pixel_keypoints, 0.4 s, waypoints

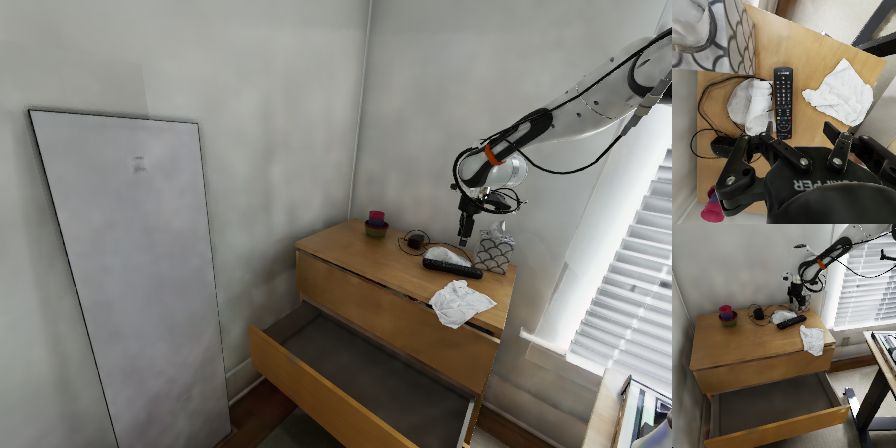R 443 61 953, -7 92 38, -35 33 -88, 88. Camera 497, 7 -93 -35

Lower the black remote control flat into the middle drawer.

R631476522622515518625532518
